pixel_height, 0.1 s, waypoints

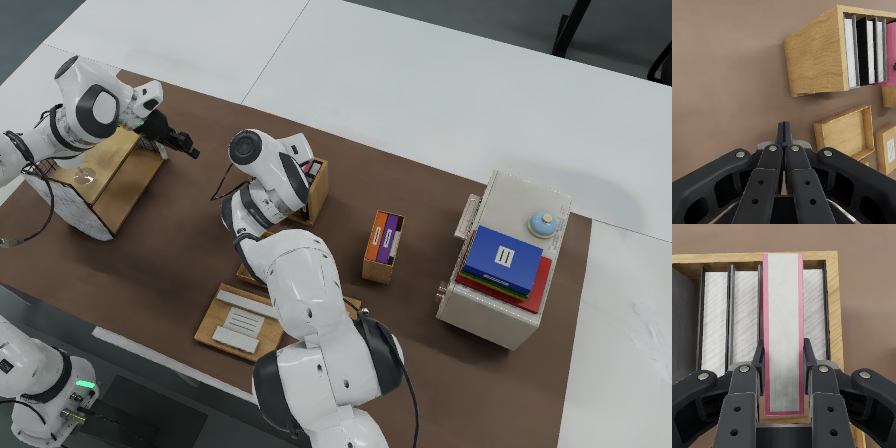R -102 1014 726, 19 87 45, 92 0 -39, 27. L -364 988 780, 54 84 1, 75 -48 -46, 1. Camera 1189, 0 87 50, 100 0 0

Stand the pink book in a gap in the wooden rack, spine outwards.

R299174170500500500473 L194153202500500500501
